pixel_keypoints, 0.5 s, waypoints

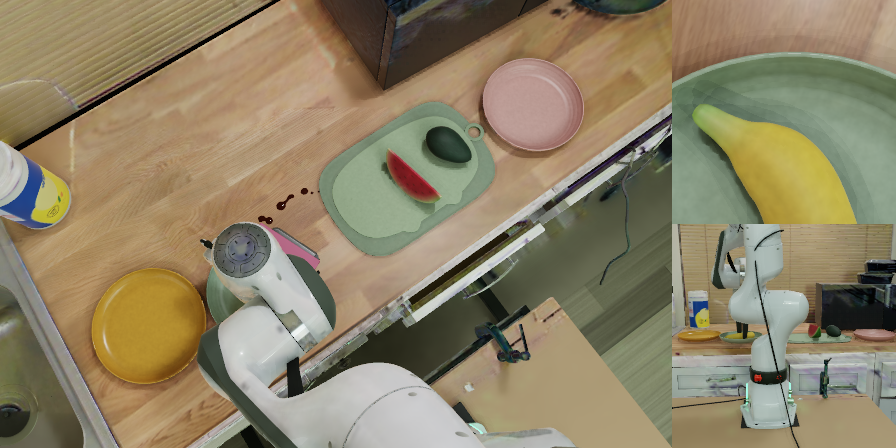R -118 121 963, -2 26 97, 84 53 -13, 62. Camera 991, 0 -25 -97

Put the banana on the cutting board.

R423586505419589503446614506
